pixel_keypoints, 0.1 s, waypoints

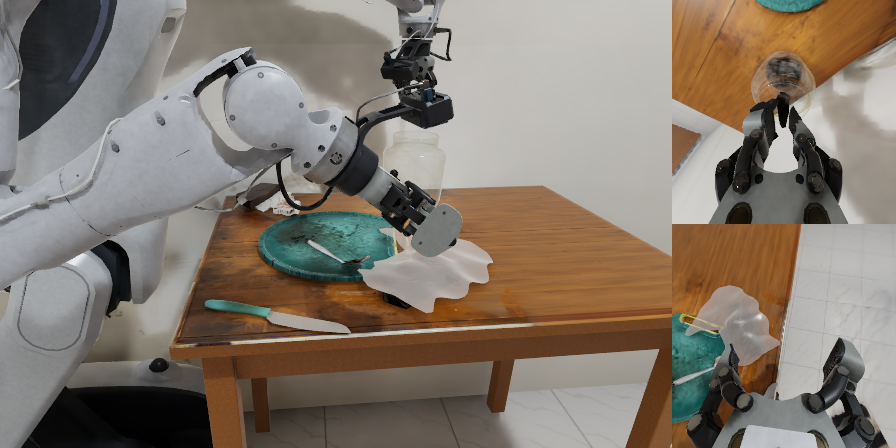R 116 -2 536, 78 47 41, 25 37 -89, 121. L 166 -247 966, 0 92 38, -83 -22 52, 14. Camera 364, 0 -92 -38

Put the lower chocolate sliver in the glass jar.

L579245501570331499581333503
